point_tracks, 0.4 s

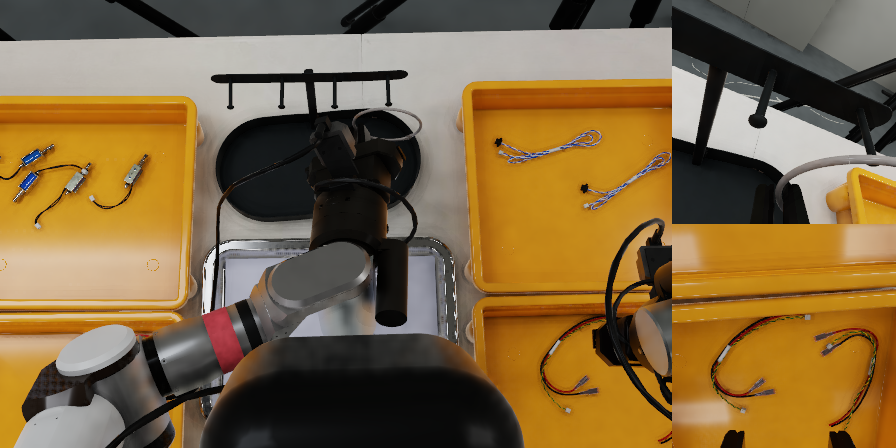R 366 143 950, 9 22 97, 100 1 -9, 42. L 27 -113 993, 0 -87 49, 88 -23 -41, 4. Camera 1095, 0 -24 -97
0: (667.8, 333.0, 0.834)
1: (609.4, 340.4, 0.953)
2: (662.0, 341.7, 0.947)
10: (358.9, 217.6, 0.935)
11: (365.6, 133.2, 0.988)
12: (348.9, 138.5, 0.998)

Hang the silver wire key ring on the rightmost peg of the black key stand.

10: (360.1, 203.8, 0.944)
11: (365.2, 121.5, 0.999)
12: (351.3, 126.0, 1.007)
